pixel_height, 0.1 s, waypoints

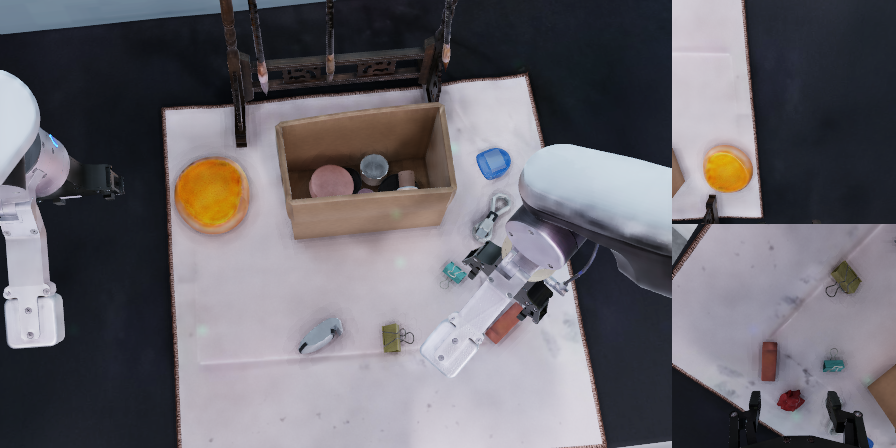R 185 903 256, -2 100 2, -74 -3 67, 63. L -263 801 332, -1 97 22, -100 1 -10, 44. Camera 999, 0 94 35, 100 0 0

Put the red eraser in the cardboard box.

R510304079499505498501 L082192198500500500499
